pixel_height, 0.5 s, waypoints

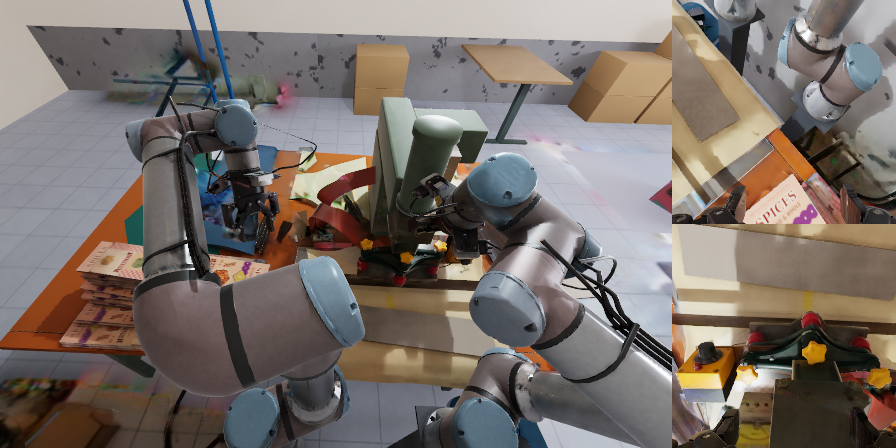R 250 507 450, 4 89 46, -100 3 2, 87. L -198 554 473, 9 89 -45, -70 -27 -67, 78. Camera 920, 1 73 68, 100 -2 0

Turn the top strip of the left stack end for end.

L264238317483487529499
